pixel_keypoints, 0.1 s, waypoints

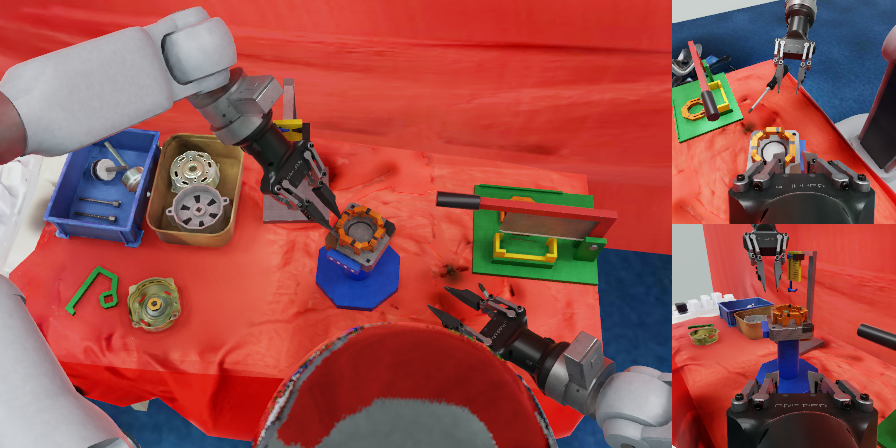R 150 107 1051, -70 -40 59, 67 -66 34, 35. L -5 -7 1029, 57 65 49, -53 75 -39, 21. Camera 1107, 0 -46 -89

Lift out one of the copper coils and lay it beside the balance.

R677676499595632500616595499 L445405505487514505505477506
